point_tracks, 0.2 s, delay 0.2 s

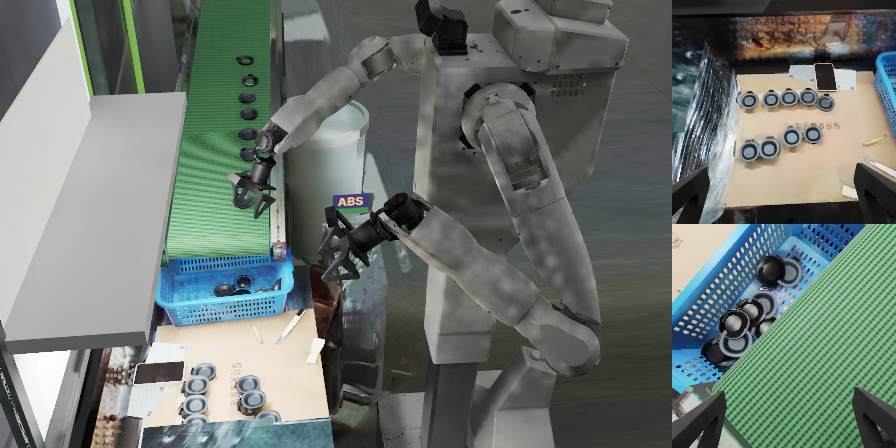R -260 -43 2061, -35 91 24, -73 -42 53, 79. L -23 88 1543, -79 54 29, -8 -56 83, 89. Base. Head -6 61. Camera 1418, 0 -83 -56
0: (260.7, 171.2, 2.033)
1: (258.6, 216.2, 2.035)
2: (236.0, 202.2, 2.087)
10: (369.4, 235.0, 1.508)
11: (323.8, 249.8, 1.588)
12: (327.0, 280.0, 1.497)
base: (0.000, 0.000, 0.000)
head: (-0.100, 1.058)

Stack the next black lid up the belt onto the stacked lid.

0: (262.2, 163.4, 2.064)
1: (258.4, 207.7, 2.070)
2: (237.5, 192.3, 2.124)
10: (369.4, 235.0, 1.507)
11: (323.8, 249.7, 1.587)
12: (327.0, 280.0, 1.497)
